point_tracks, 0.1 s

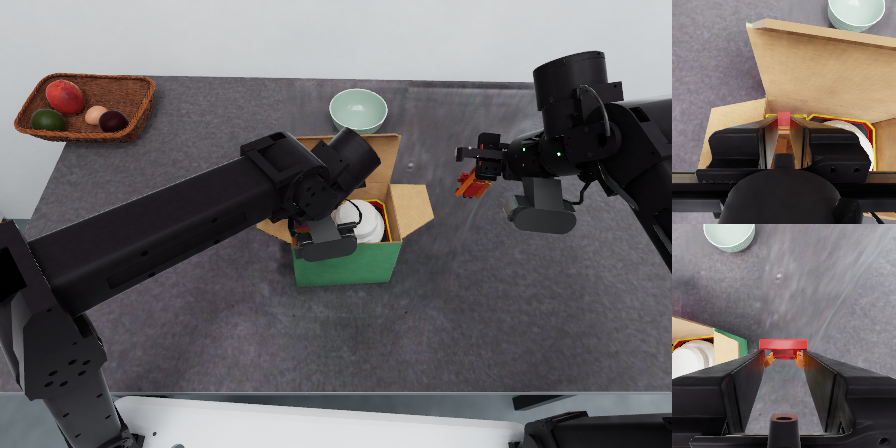R 228 -88 583, -12 -4 99, 99 7 12, 34. L -51 -52 649, -12 -10 99, 98 -19 10, 12. Camera 717, 3 -53 -85
0: (545.0, 152.2, 0.464)
1: (475.0, 161.8, 0.580)
2: (509.8, 165.2, 0.586)
10: (308.7, 193.7, 0.530)
11: (314.2, 190.3, 0.650)
12: (294.8, 193.9, 0.647)

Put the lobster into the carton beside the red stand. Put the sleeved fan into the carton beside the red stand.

0: (544.9, 152.0, 0.464)
1: (486.1, 162.8, 0.582)
2: (499.0, 164.1, 0.584)
10: (313.4, 201.4, 0.558)
11: (312.2, 198.8, 0.678)
12: (300.7, 201.4, 0.675)
